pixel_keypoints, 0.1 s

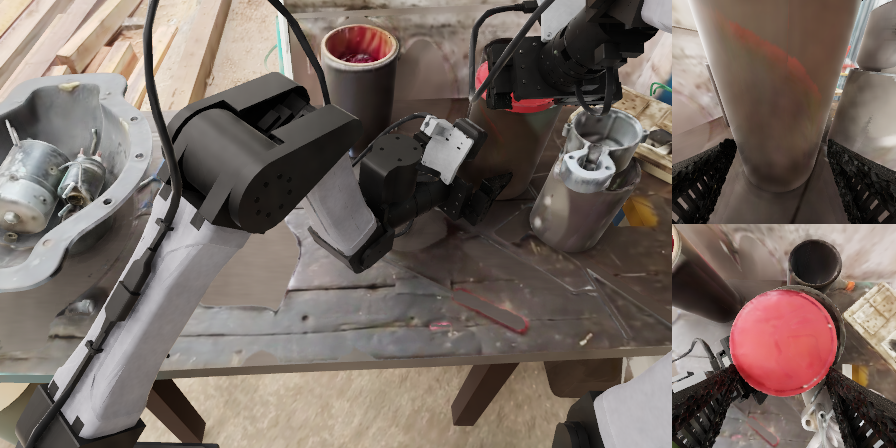R 233 -154 582, -3 10 99, 100 -5 3, 90. L 206 -91 688, 82 -42 40, 58 64 -51, 94. Camera 548, -1 -62 -79

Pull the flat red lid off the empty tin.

R744244500651313500731308500 L585451509677440508617372511
